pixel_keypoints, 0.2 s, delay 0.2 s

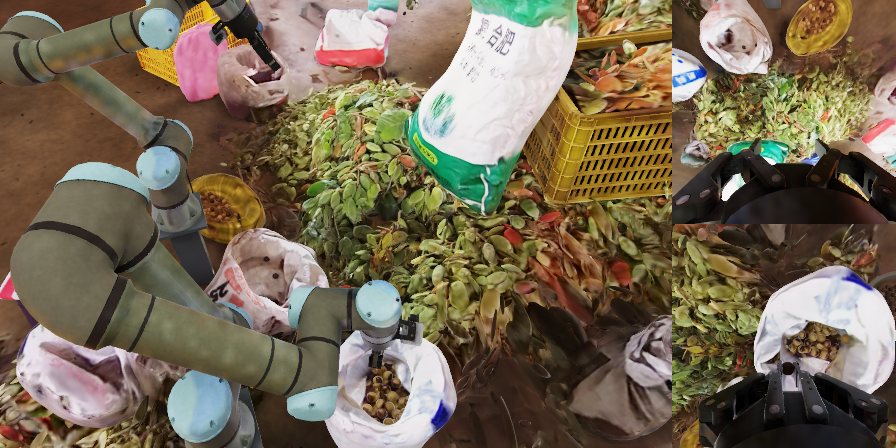R 99 280 990, 10 49 87, -18 86 -47, 20. L -174 -451 1190, 45 42 79, -36 -72 60, 88. Camera 1368, 1 -65 -76

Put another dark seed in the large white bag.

R553710573554715562553734569
